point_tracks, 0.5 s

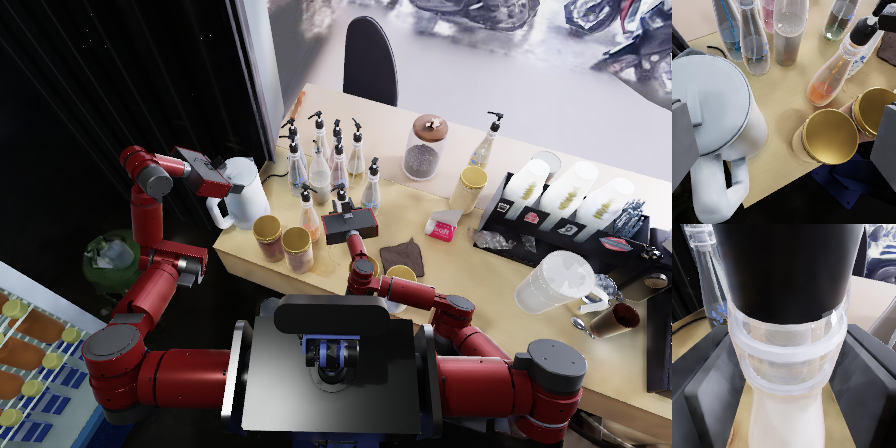R 20 -60 1222, -18 -63 75, 98 -17 10, 39. L -291 -123 1092, 51 6 86, 65 63 -43, 78. Camera 1232, 0 -51 -86
0: (350.6, 229.7, 1.132)
1: (332.9, 206.1, 1.219)
2: (351.8, 202.9, 1.225)
10: (194.0, 171.7, 0.989)
11: (239.5, 189.8, 1.071)
12: (220.2, 169.0, 1.113)

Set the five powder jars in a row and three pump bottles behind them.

0: (350.7, 230.9, 1.138)
1: (335.8, 206.9, 1.226)
2: (349.4, 204.7, 1.230)
10: (194.1, 171.8, 0.989)
11: (239.6, 189.8, 1.071)
12: (220.3, 168.9, 1.113)
